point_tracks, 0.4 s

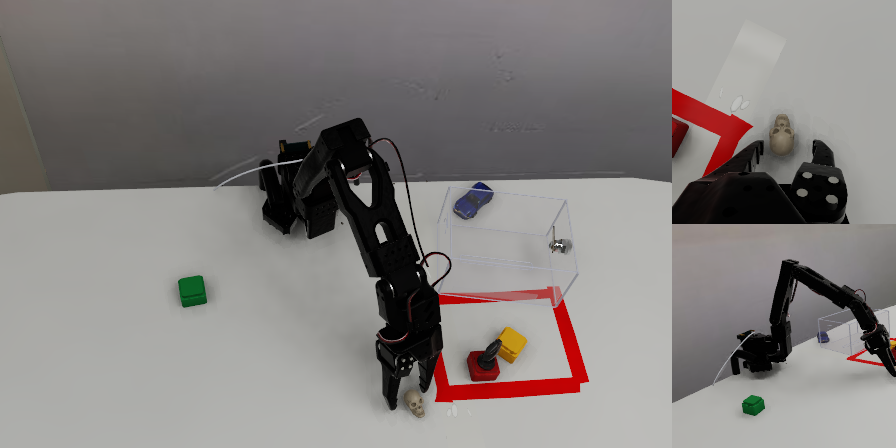R 87 196 751, 16 86 49, -87 36 -34, 37. Camera 730, 6 -60 -79
0: (398.5, 310.7, 0.692)
1: (430.1, 381.3, 0.760)
2: (389.8, 403.0, 0.741)

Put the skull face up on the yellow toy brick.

0: (397.5, 317.0, 0.690)
1: (427.5, 385.1, 0.762)
2: (388.4, 409.0, 0.740)
